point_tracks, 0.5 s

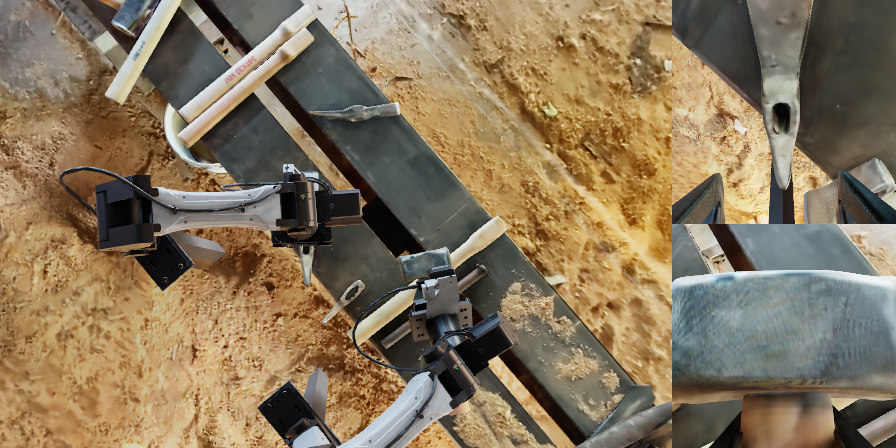R 163 110 1213, -15 -61 78, 98 -22 2, 33. L -59 21 1260, 0 24 97, 100 -3 1, 55. Camera 1362, 0 -8 -100
0: (447.5, 337.1, 1.120)
1: (414.1, 290.0, 1.213)
2: (443.3, 283.5, 1.214)
10: (300.2, 218.9, 1.144)
11: (324.1, 234.8, 1.260)
12: (282.7, 236.1, 1.260)

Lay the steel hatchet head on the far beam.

0: (447.5, 337.1, 1.120)
1: (423.2, 288.0, 1.213)
2: (434.2, 285.5, 1.213)
10: (302.2, 228.6, 1.195)
11: (325.6, 243.0, 1.312)
12: (285.1, 244.3, 1.311)
